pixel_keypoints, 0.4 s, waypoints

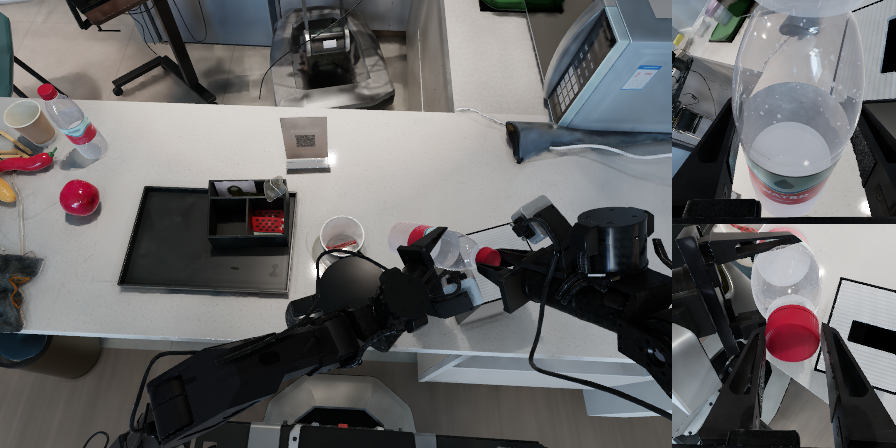R 214 52 582, -42 -17 89, 85 -42 32, 32. L 174 38 663, 65 -57 50, 45 82 35, 60. Camera 855, 0 -44 -90

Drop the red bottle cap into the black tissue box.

R755606454662568471674558454 L568613496618552484608522506
